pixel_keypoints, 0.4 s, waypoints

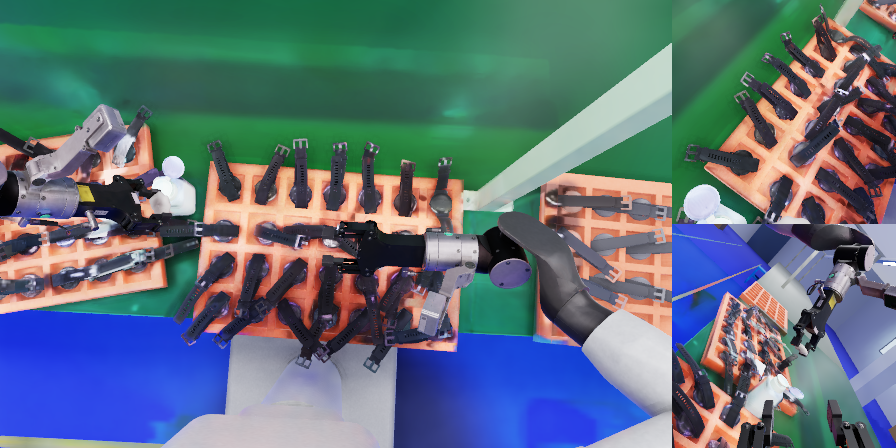R -5 36 761, -100 -4 1, 3 -79 -61, 45. L -282 -29 800, 57 4 82, 48 79 -37, 41. Camera 1010, 0 -13 -99

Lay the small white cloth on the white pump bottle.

R577541500496562502497508499 L242444496304459529298443504
